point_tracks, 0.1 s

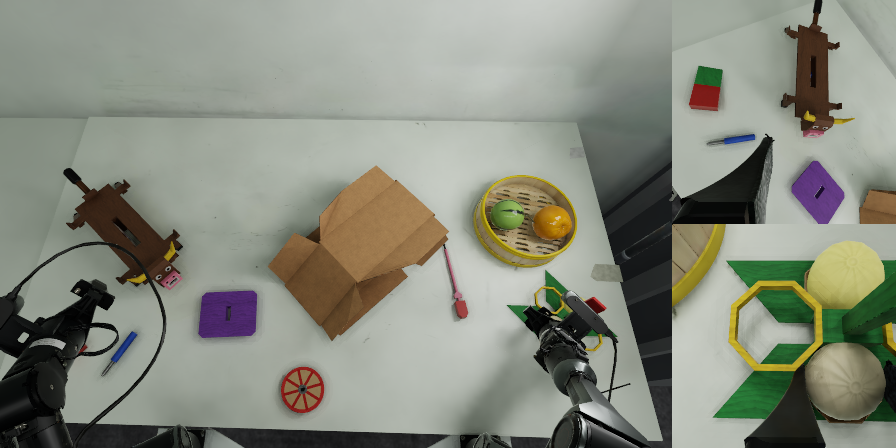R 470 227 900, 43 3 90, 64 70 -33, 56. L -405 139 653, -30 -23 93, 62 -79 0, 100. Camera 943, -2 -43 -91
0: (556.8, 341.4, 0.791)
1: (539.8, 315.6, 0.912)
2: (568.3, 343.2, 0.887)
10: (51.3, 352.3, 0.542)
11: (100.6, 282.6, 0.653)
12: (53.7, 342.7, 0.653)

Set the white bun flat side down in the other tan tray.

0: (555.8, 343.9, 0.788)
1: (538.6, 318.3, 0.910)
2: (567.4, 346.2, 0.884)
10: (51.1, 352.4, 0.542)
11: (100.5, 282.7, 0.653)
12: (53.6, 342.8, 0.653)
